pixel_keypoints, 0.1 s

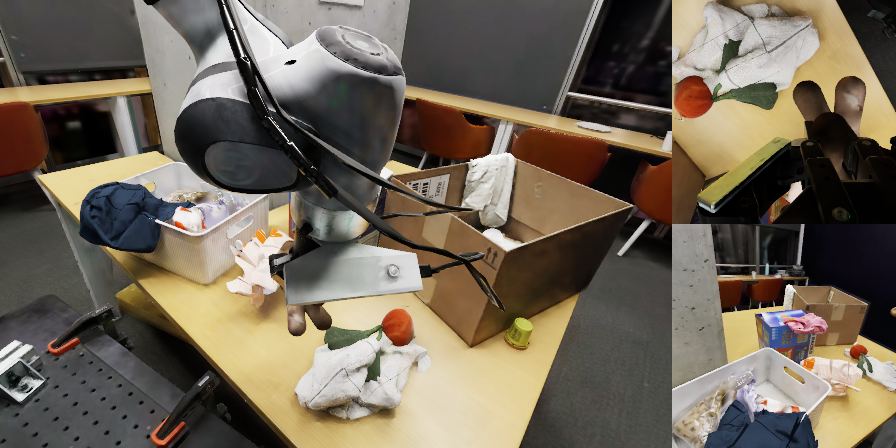R -29 101 506, -14 67 73, -97 6 -24, 22. Camera 606, 7 -86 -51

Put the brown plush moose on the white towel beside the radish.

R516564503506631500493635508
